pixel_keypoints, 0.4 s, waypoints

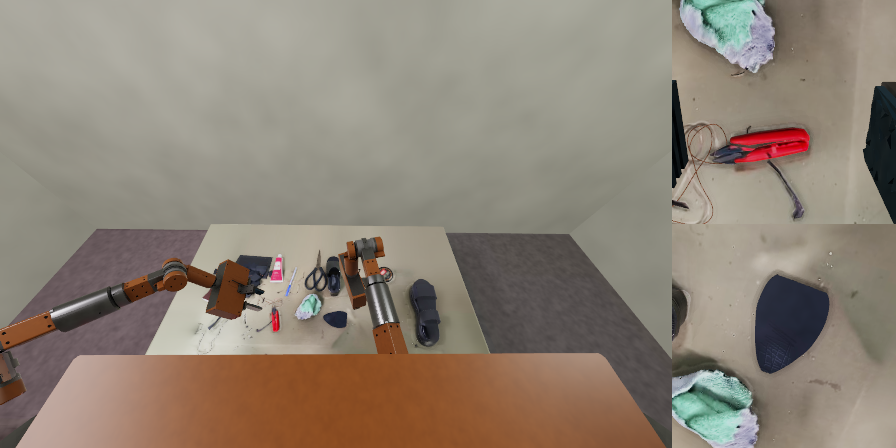R 59 253 828, 7 64 77, 26 73 -63, 88. L -267 261 784, 54 52 66, 9 75 -65, 49. Base. Camera 1016, -1 -65 -76

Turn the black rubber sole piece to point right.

R511588492510590493509633490 L398596484423632483429607474
